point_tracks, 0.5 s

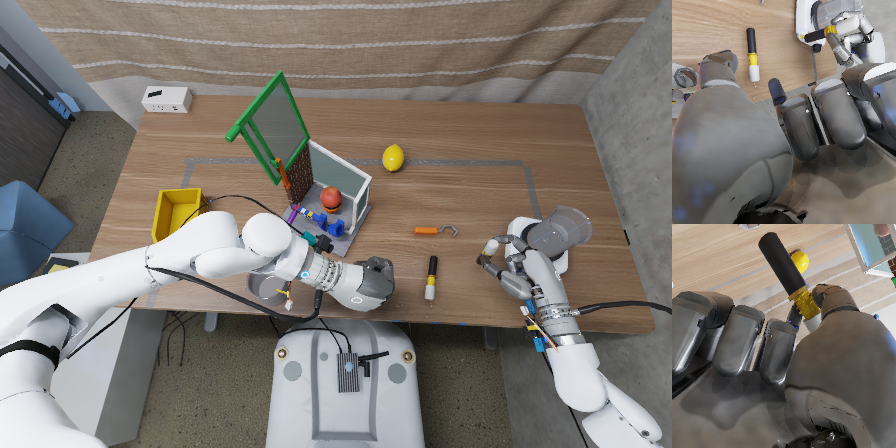R 325 59 730, -62 -25 74, -59 77 -24, 17, tips -51 -150 234, -50 -175 235, -26 -143 137, -5 -145 133, 14 -152 126. L 90 96 700, 49 -38 78, 82 50 -27, 41, tips -62 144 218, -62 196 219, -29 154 120, -8 155 117, 11 162 110. Camera 863, -2 -42 -91
0: (546.6, 270.8, 0.641)
1: (490.4, 244.7, 0.734)
2: (482.2, 258.1, 0.725)
3: (-0.051, -0.150, 0.234)
4: (-0.050, -0.175, 0.235)
5: (-0.026, -0.143, 0.137)
6: (-0.005, -0.145, 0.133)
7: (0.014, -0.152, 0.126)
10: (352.9, 303.1, 0.606)
11: (391.9, 278.4, 0.691)
12: (366.6, 262.6, 0.708)
13: (-0.062, 0.144, 0.218)
14: (-0.062, 0.196, 0.219)
15: (-0.029, 0.154, 0.120)
16: (-0.008, 0.155, 0.117)
17: (0.011, 0.162, 0.110)

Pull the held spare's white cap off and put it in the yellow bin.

0: (514.8, 268.0, 0.645)
1: (460.1, 245.4, 0.735)
2: (454.5, 256.9, 0.729)
3: (-0.051, -0.149, 0.234)
4: (-0.050, -0.176, 0.236)
7: (0.014, -0.152, 0.125)
10: (352.9, 303.1, 0.606)
11: (392.5, 278.8, 0.691)
12: (366.1, 262.2, 0.709)
13: (-0.062, 0.145, 0.218)
14: (-0.062, 0.195, 0.219)
